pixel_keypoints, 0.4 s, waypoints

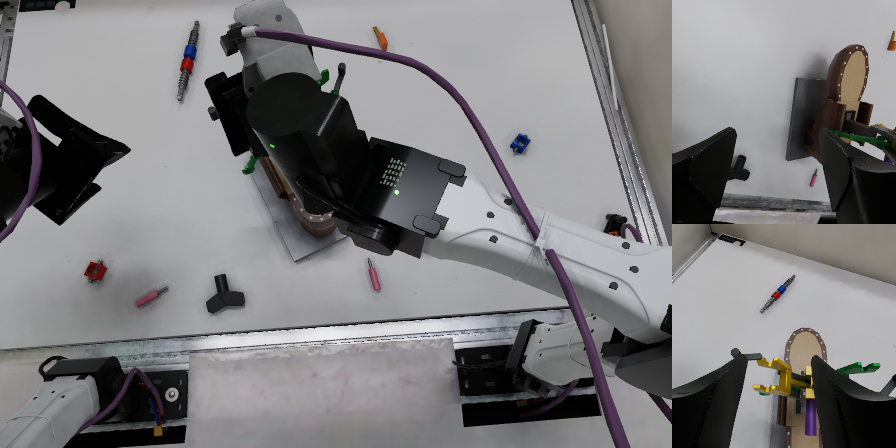R -93 -149 560, -48 -72 49, 87 -46 19, 54. L -301 -74 646, 7 -43 90, 68 -64 -36, 71. Camera 804, -1 -33 -94

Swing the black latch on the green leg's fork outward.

R559373538486280539539250529 L212469500287376499248451501
